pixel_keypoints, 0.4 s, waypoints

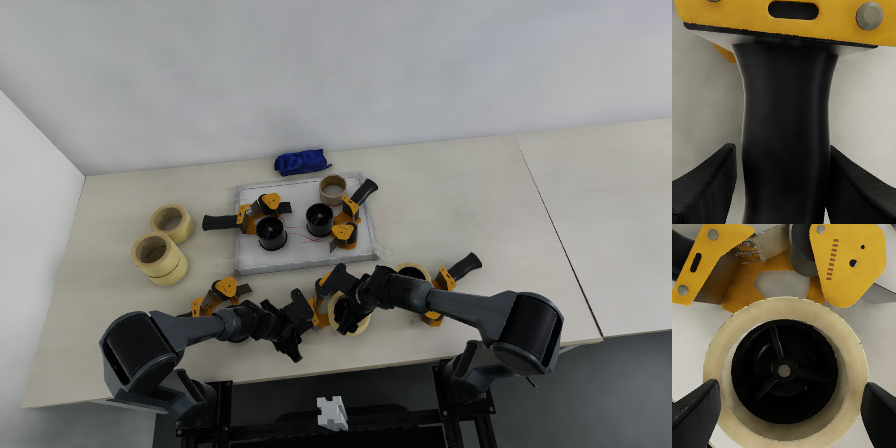R 41 196 918, -19 36 91, 56 -73 40, 82. L -115 274 966, 19 39 90, 54 73 -42, 46. Camera 1001, -2 -50 -87

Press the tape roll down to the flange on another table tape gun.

R530609495503652493527595497 L439652500457669510452657490
